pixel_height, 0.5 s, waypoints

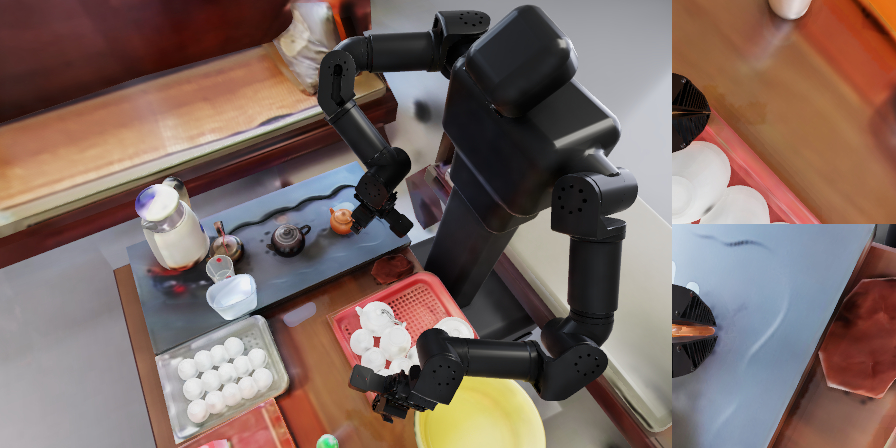R 64 1133 732, -19 97 15, -62 0 -79, 8. L 105 1178 235, -24 97 6, 29 1 96, 0. Camera 1223, 0 83 55, 100 0 0

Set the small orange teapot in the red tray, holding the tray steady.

R358228107500511500492 L379404041500500499500
